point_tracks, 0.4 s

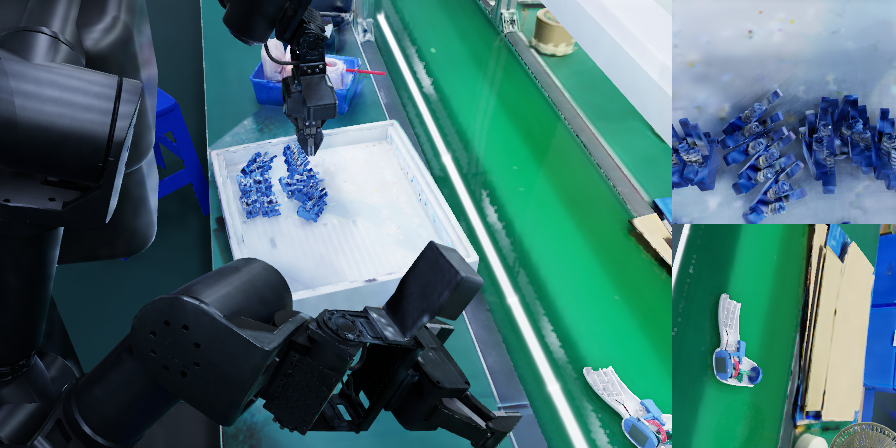R 146 151 688, 77 17 62, 42 59 -69, 107. L -45 -135 1200, 0 75 66, -98 13 -15, 0. Camera 780, -1 -74 -67
0: (397.9, 374.2, 0.615)
1: (451.5, 333.1, 0.732)
2: (525.3, 430.0, 0.645)
10: (308.1, 82.7, 1.120)
11: (304.0, 145.5, 1.198)
12: (315.6, 144.2, 1.201)

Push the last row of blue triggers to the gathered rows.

10: (275.0, 39.7, 1.077)
11: (273.9, 107.7, 1.155)
12: (286.0, 106.4, 1.158)
